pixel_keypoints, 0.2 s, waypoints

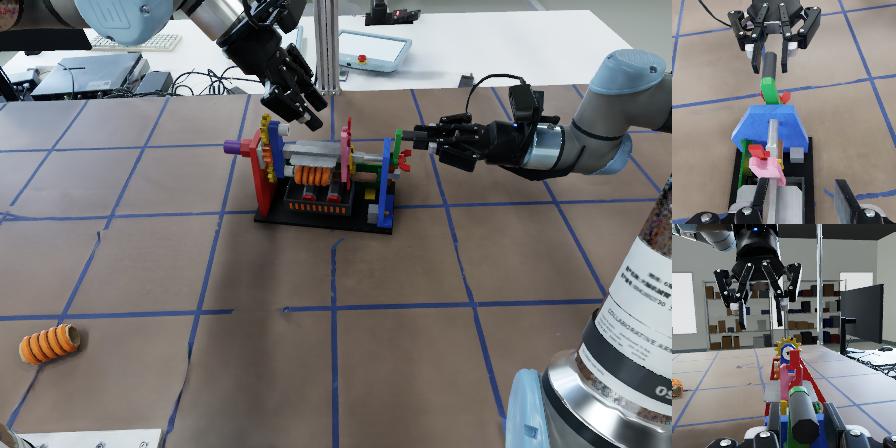R 147 -151 667, -99 -10 11, 15 -75 65, 33. L -30 -176 613, 62 54 58, -12 79 -60, 47. Camera 612, -2 -65 -76

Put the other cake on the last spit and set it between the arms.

R655379500584384503584360497 L371305484431413475439355501
